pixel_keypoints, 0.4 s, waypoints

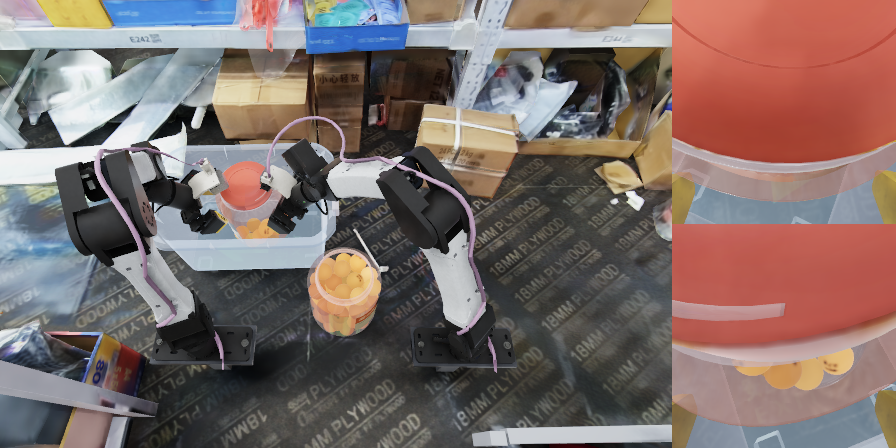R -132 -40 971, -59 26 77, 33 -79 52, 94. L -288 -43 959, 56 18 81, 43 77 -47, 93. Camera 1011, 0 -50 -86

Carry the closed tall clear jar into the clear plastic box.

R463460515423506508443447506 L343470534394513525382459529
